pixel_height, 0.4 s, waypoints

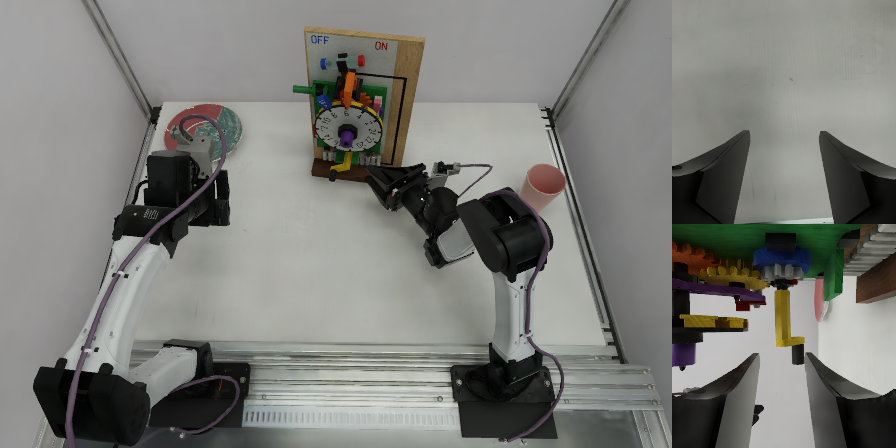R 79 824 599, -55 -3 83, -1 100 3, 41. L -259 756 464, 7 70 72, 100 -1 -9, 59. Camera 962, -1 87 50, 100 1 0

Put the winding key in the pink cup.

R372175137499497500499 L210213205498501501501
